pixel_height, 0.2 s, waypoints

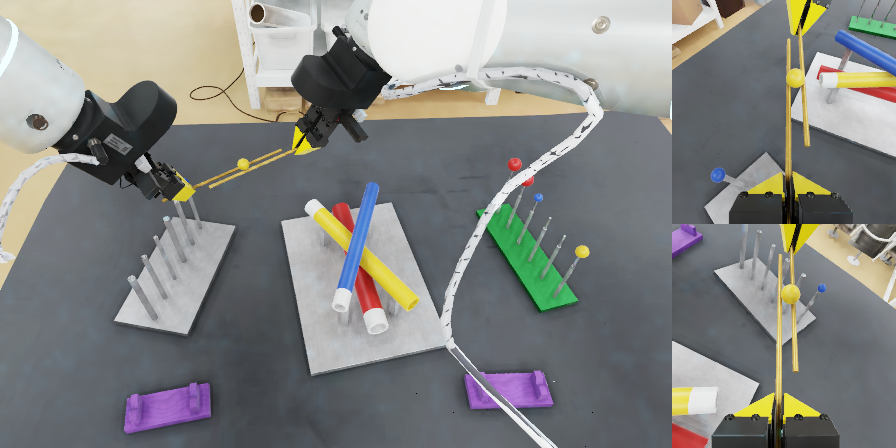R -52 442 537, -55 83 -7, -54 -30 79, 3. L -209 441 445, 41 87 28, 57 0 -82, 4. Camera 592, -1 75 66, 100 1 0

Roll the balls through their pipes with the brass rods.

R320147145500501500497 L199190149501501501496
